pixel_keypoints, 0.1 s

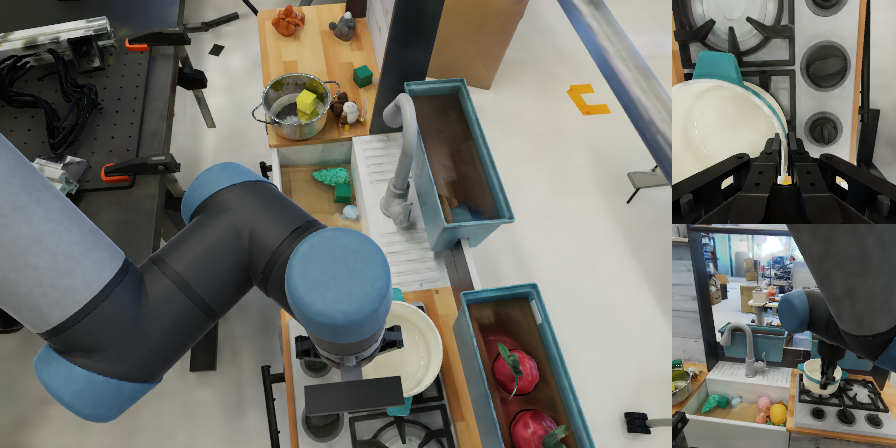R 19 168 561, 6 45 89, -99 11 1, 5. Camera 669, 1 -46 -89

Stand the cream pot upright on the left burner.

R510662506521691505506694505
